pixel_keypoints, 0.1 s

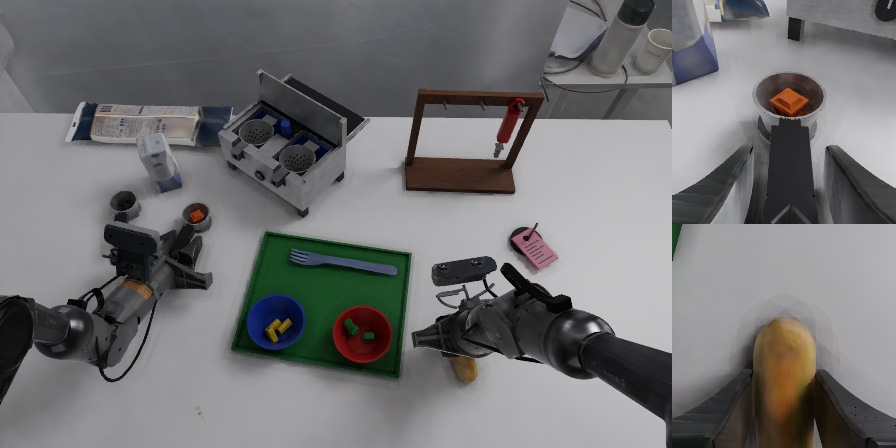R 178 164 734, -4 30 95, 99 -10 8, 32. L -245 29 812, 26 -53 81, 96 23 -15, 36. Camera 722, 0 -54 -84

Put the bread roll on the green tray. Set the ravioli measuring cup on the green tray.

R648654500607669501636664500 L307596499355528503344523496
